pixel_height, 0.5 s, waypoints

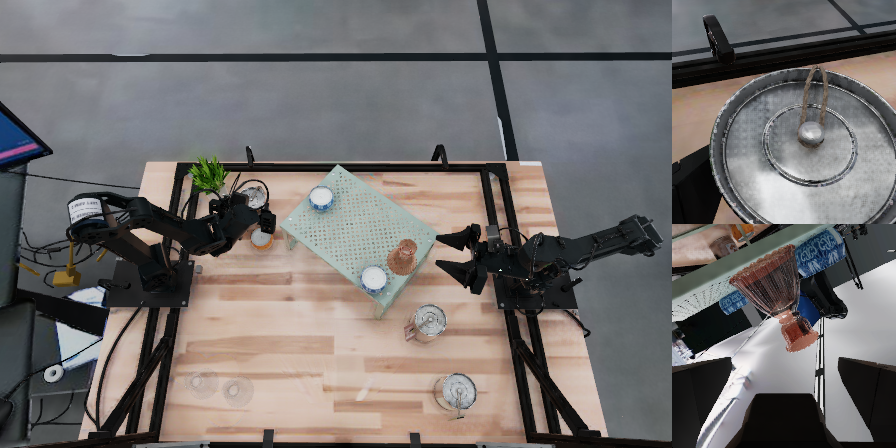R 228 828 325, -98 2 21, -20 -47 -86, 80. L -230 994 532, 24 50 83, 96 0 -27, 75. Camera 1056, 0 90 43, 100 0 0

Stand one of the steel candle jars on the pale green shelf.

R441251228 L253203062500501500460
